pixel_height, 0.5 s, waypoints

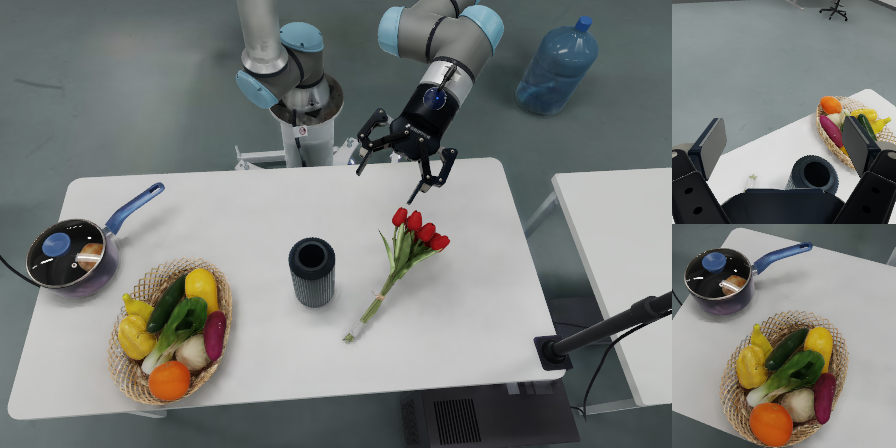R 80 543 357, -51 36 -78, -85 -13 50, 88. Camera 960, 1 88 48, 100 -1 0

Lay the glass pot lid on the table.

R364204402514502507500
